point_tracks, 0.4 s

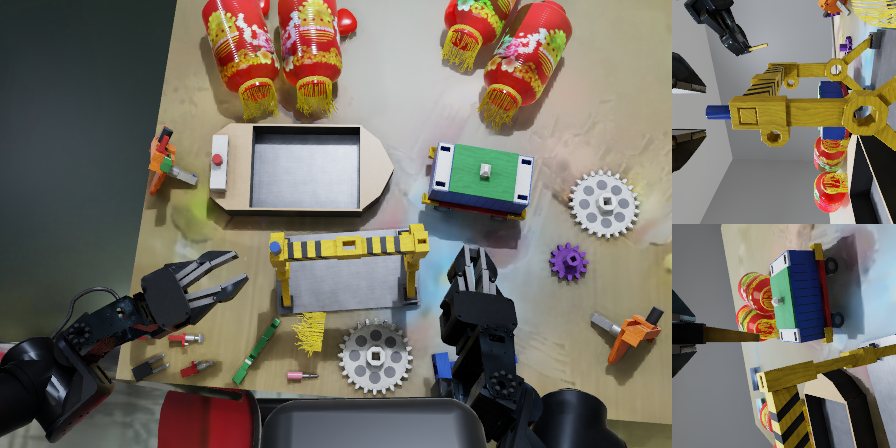R 180 48 896, 5 -74 67, -98 -18 -12, 16. L -145 64 948, 90 -43 10, -44 -87 21, 29. Camera 1162, 0 -24 -97
0: (479.9, 336.8, 0.815)
1: (484.1, 262.2, 0.898)
2: (458.5, 257.6, 0.894)
10: (154.6, 306.8, 0.937)
11: (226.2, 253.9, 0.953)
12: (240.4, 284.6, 0.943)

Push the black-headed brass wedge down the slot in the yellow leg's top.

0: (466.6, 330.7, 0.815)
1: (464.3, 250.0, 0.889)
2: (449.5, 248.7, 0.887)
10: (154.6, 306.9, 0.937)
11: (226.0, 253.4, 0.954)
12: (240.6, 285.1, 0.943)
